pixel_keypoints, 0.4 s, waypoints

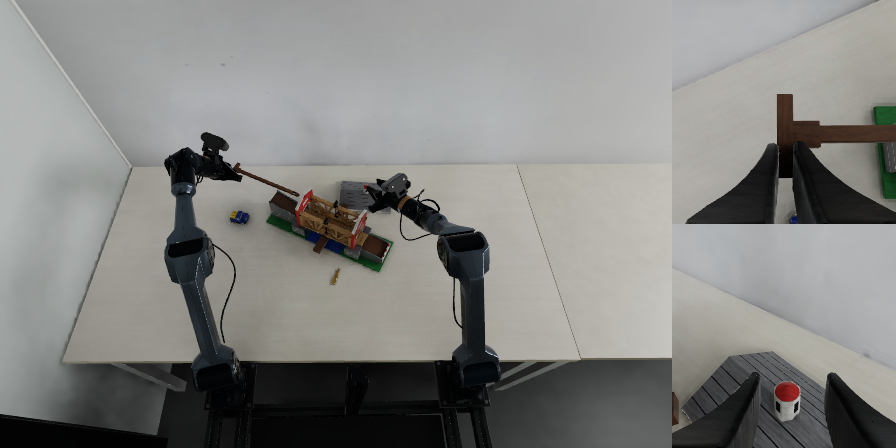R 126 -122 1223, -61 -49 62, 77 -54 34, 38. L -330 -165 1174, 27 -5 96, 90 38 -24, 9. Camera 1070, -1 -53 -85

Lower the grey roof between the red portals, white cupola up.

R556470540526451540536441536 L372415500397422501392419499
